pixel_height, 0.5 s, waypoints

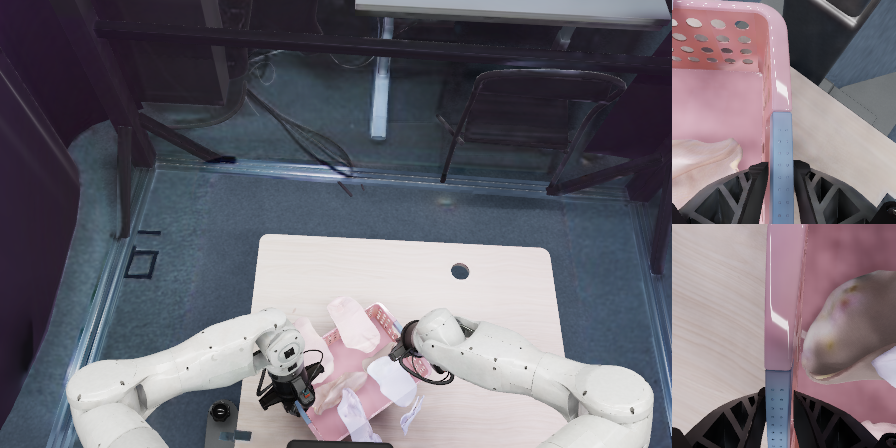R 188 1276 409, -15 94 31, -83 5 -56, 14. L -50 1276 245, 16 91 -37, -82 -8 -56, 14. Camera 1398, 2 88 48, 100 -2 0

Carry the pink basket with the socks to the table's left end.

R403342121500515500486 L288399122500514501486
